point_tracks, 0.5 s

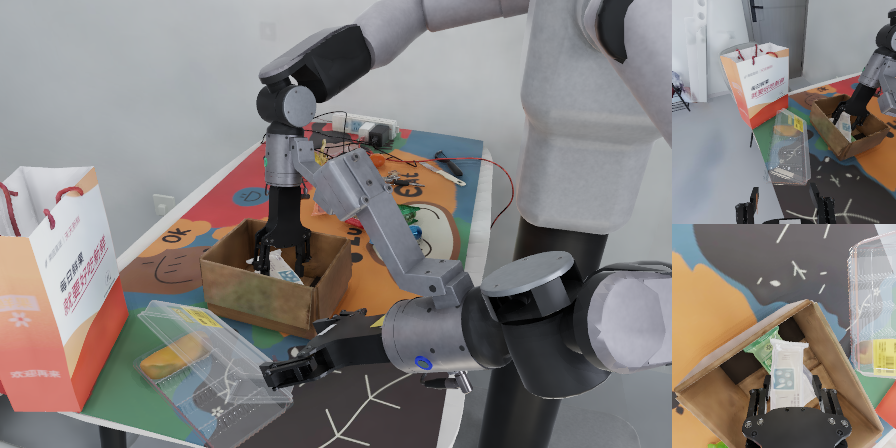R -85 74 875, -6 97 24, -79 10 -60, 56. L -35 121 543, -65 23 72, 63 -36 69, 70. Camera 570, 0 -87 -50
0: (285.0, 196.1, 0.847)
1: (302.3, 267.0, 0.898)
2: (261.6, 274.4, 0.853)
10: (388.0, 336.9, 0.456)
11: (329.5, 325.0, 0.574)
12: (267.0, 372.2, 0.512)

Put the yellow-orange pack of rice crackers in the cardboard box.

0: (283.8, 156.6, 0.818)
1: (303.5, 232.0, 0.871)
2: (257.7, 238.0, 0.822)
